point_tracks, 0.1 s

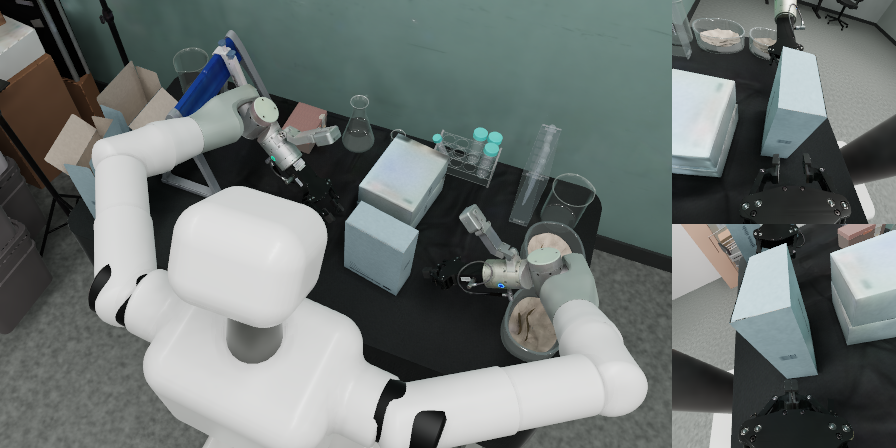R 195 103 1315, -79 3 61, 51 -50 70, 0. L -7 -28 1351, 63 76 16, -49 55 -68, 31. Camera 1255, 0 -55 -83
0: (481.1, 273.6, 1.243)
1: (426.1, 275.3, 1.308)
2: (429.9, 270.1, 1.322)
10: (297.3, 168.5, 1.333)
11: (326.8, 217.5, 1.334)
12: (338.3, 205.1, 1.369)

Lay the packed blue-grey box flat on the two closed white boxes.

0: (481.0, 273.7, 1.243)
1: (426.0, 275.4, 1.308)
2: (429.9, 270.2, 1.322)
10: (298.7, 173.9, 1.349)
11: (327.1, 222.7, 1.348)
12: (338.7, 210.7, 1.384)
